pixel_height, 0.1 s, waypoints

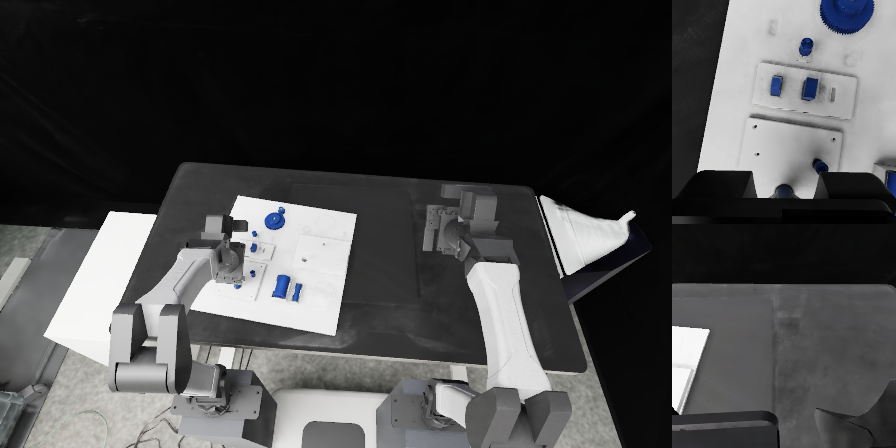R 268 706 437, 3 69 72, 100 0 -4, 72. L -242 873 407, 1 92 38, 100 0 -3, 13. Camera 913, 2 83 56, 100 -3 0

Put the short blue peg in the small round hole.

R443242206500500500500 L234280054500500500520
